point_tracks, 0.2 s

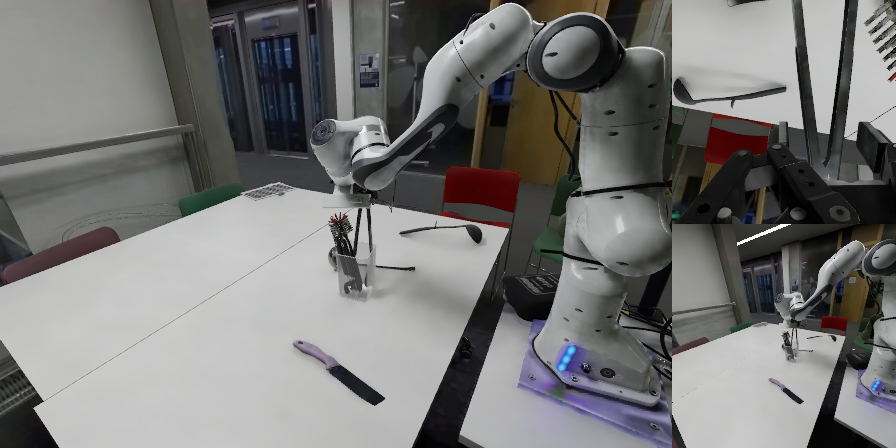R 88 -74 1026, 35 39 85, -92 -2 38, 56. Camera 657, -5 -91 -41
0: (352.2, 181.6, 0.924)
1: (375.4, 200.5, 1.012)
2: (352.5, 200.8, 1.041)

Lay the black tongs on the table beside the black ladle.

0: (353.4, 184.0, 0.936)
1: (375.1, 202.9, 1.026)
2: (352.5, 202.8, 1.053)
